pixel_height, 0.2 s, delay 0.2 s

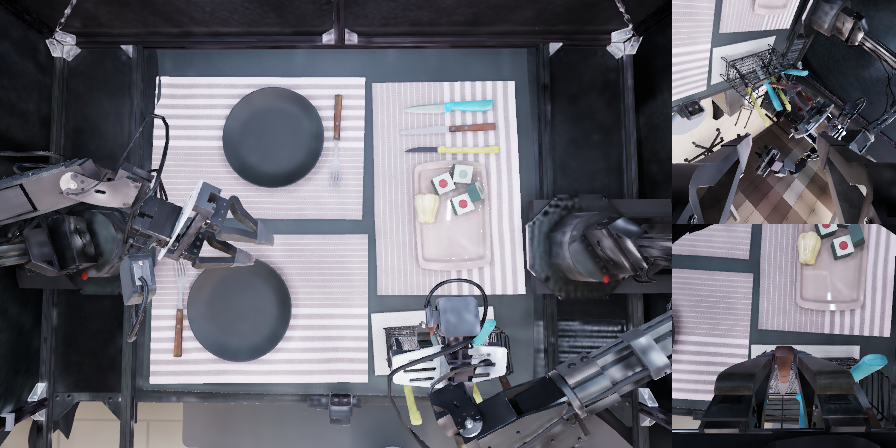R 137 652 -118, -4 92 38, 100 1 7, 13. L -115 549 1, 81 43 -40, 57 -73 38, 55. Camera 863, -1 100 6, 100 1 0

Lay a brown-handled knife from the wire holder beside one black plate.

R445316321502497504487 L256249315500500500499
